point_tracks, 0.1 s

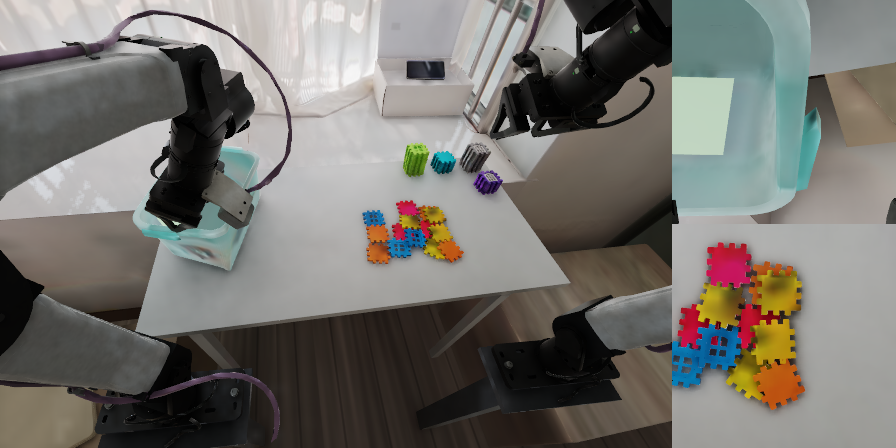R 289 -148 464, -12 24 96, 99 -9 15, 68. L -246 -23 473, -47 49 73, -11 79 -60, 61. Camera 560, 5 -63 -78
0: (590.7, 76.0, 0.348)
1: (492.7, 132.1, 0.457)
2: (542.4, 129.9, 0.470)
10: (193.3, 162.1, 0.386)
11: (173.5, 230.0, 0.449)
12: (194.8, 191.9, 0.498)

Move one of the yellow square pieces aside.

0: (562.6, 73.1, 0.342)
1: (472.2, 129.5, 0.454)
2: (524.7, 129.1, 0.463)
10: (179.8, 139.4, 0.349)
11: (163.2, 214.7, 0.418)
12: (186.0, 172.8, 0.463)
